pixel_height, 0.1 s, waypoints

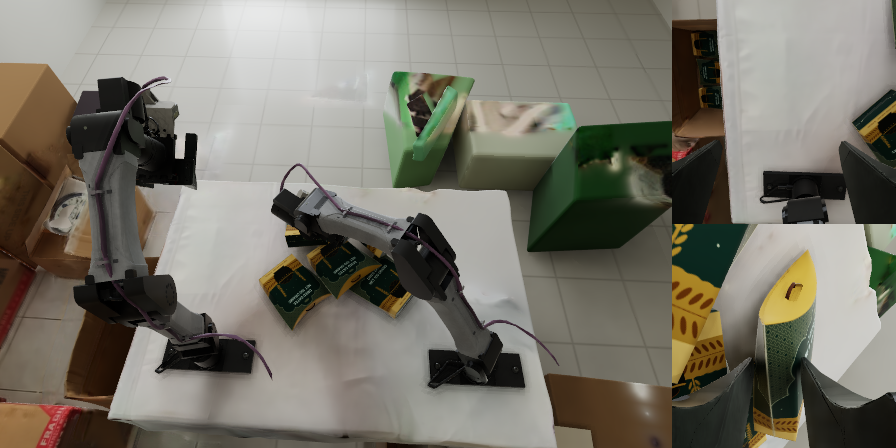R 31 875 511, 32 77 56, 48 -64 60, 34. L -343 654 493, 1 88 48, 100 1 -4, 87. Camera 959, -1 86 51, 100 1 0

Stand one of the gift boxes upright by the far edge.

R353222110499501498494
